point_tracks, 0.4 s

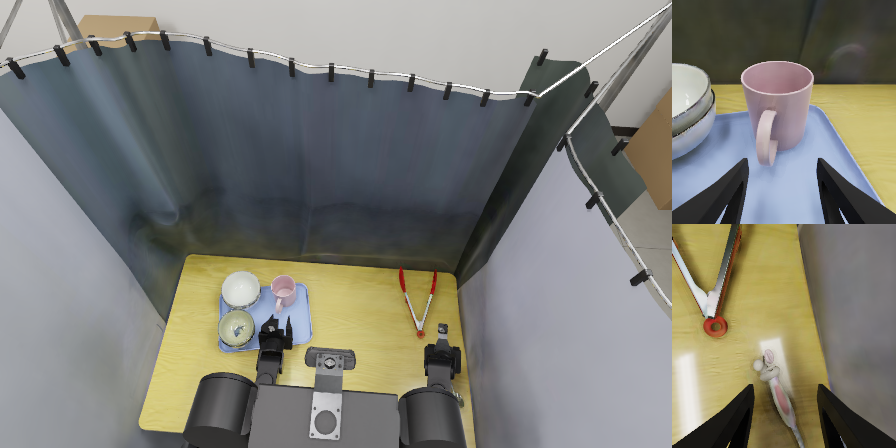R 332 387 1266, 32 -2 95, 95 2 -32, 45. L -179 305 1334, 7 -64 77, 100 8 -3, 49. Camera 1357, 2 -57 -82
0: (441.4, 363.8, 1.153)
1: (433.8, 349.4, 1.277)
2: (455.7, 351.9, 1.256)
10: (273.5, 351.3, 1.241)
11: (291.2, 319.7, 1.332)
12: (269.9, 317.9, 1.335)

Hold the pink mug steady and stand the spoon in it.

0: (441.3, 363.8, 1.153)
1: (433.8, 349.3, 1.277)
2: (455.6, 351.9, 1.256)
10: (271.6, 351.5, 1.241)
11: (289.5, 320.0, 1.332)
12: (267.9, 318.0, 1.334)
